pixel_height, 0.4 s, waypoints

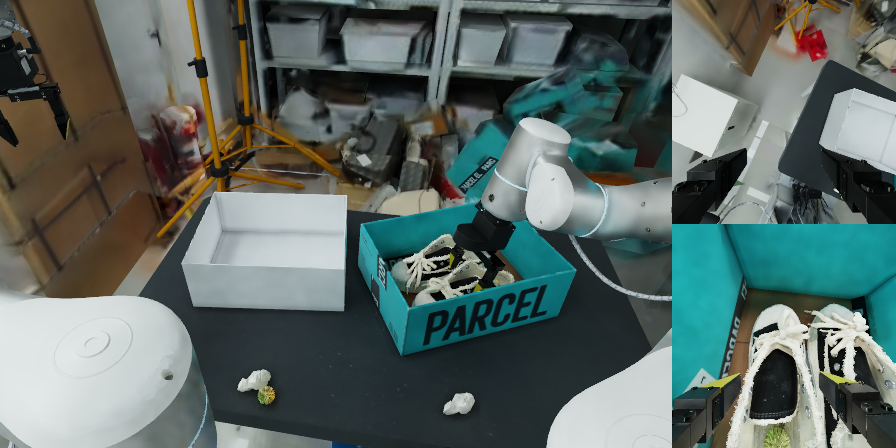R 304 740 723, -24 97 -9, -37 -1 93, 84. L -579 405 775, 3 100 1, 96 -3 28, 84. Camera 830, 0 63 78, 100 0 0

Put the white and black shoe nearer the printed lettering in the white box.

R465285068499500500501 L039138425
